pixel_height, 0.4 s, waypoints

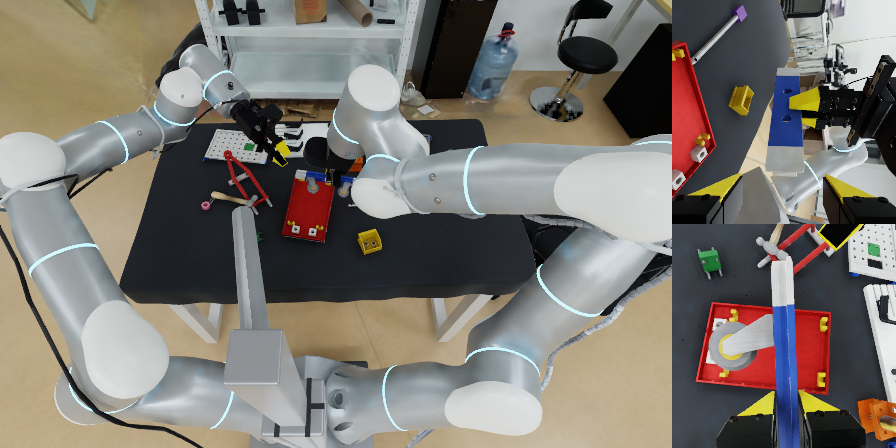R -5 759 645, -23 94 23, 3 -23 97, 12. L -130 732 687, 67 35 -65, 26 -94 -24, 51. Camera 965, 1 84 55, 100 -2 0

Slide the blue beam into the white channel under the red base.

R329177206500499500488 L285158235500501499499
